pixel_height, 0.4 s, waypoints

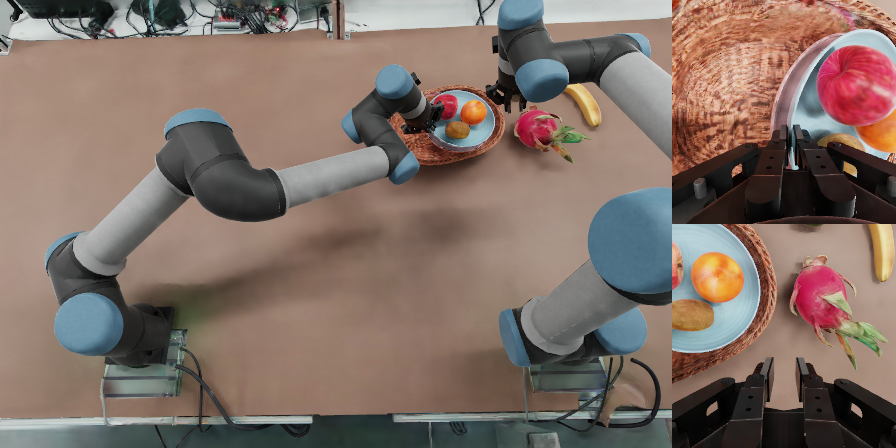R 412 816 619, 33 94 0, 94 -33 -6, 20. L 240 976 669, 47 87 17, 81 -49 32, 5. Camera 1053, -3 93 36, 100 3 0

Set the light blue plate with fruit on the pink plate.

R515105237500500500501 L429128074500500500495
